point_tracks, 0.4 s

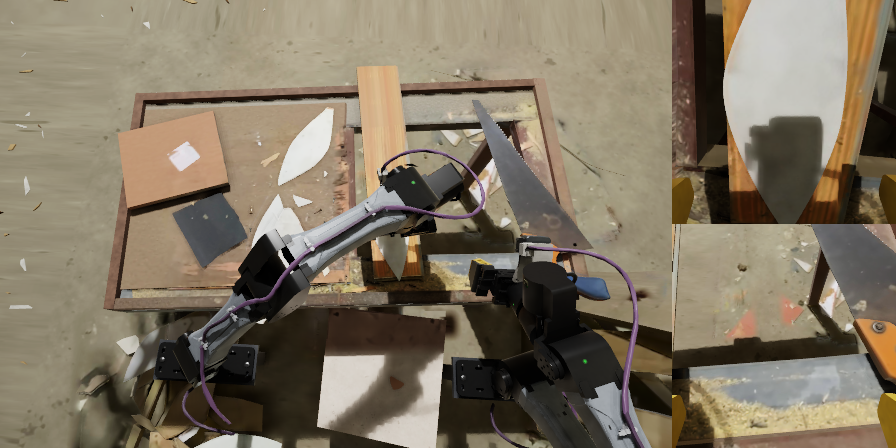R 325 78 771, 4 -46 88, 100 5 -2, 93. L 123 4 859, 1 17 98, 99 -14 1, 92. Camera 898, 0 -30 -95
0: (531.5, 305.9, 0.665)
1: (477.1, 263.8, 0.772)
2: (536.9, 266.8, 0.770)
10: (402.9, 214.8, 0.741)
11: (420.5, 222.2, 0.859)
12: (368.1, 229.7, 0.858)

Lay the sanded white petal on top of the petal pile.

0: (531.5, 305.9, 0.665)
1: (477.1, 263.7, 0.772)
2: (536.9, 266.7, 0.770)
10: (404.0, 218.6, 0.755)
11: (419.1, 226.3, 0.876)
12: (367.6, 233.6, 0.870)
